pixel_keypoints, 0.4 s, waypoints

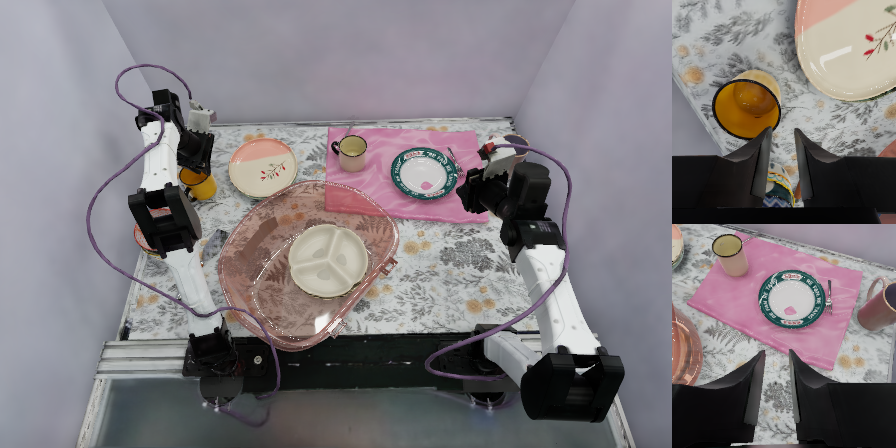R 297 -85 876, -30 -55 78, 94 -31 15, 24. L -368 -153 1060, 14 14 98, 97 19 -17, 26. Camera 952, -3 -51 -86

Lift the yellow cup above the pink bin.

R661486500621449501636442500 L351410541381430537364425537
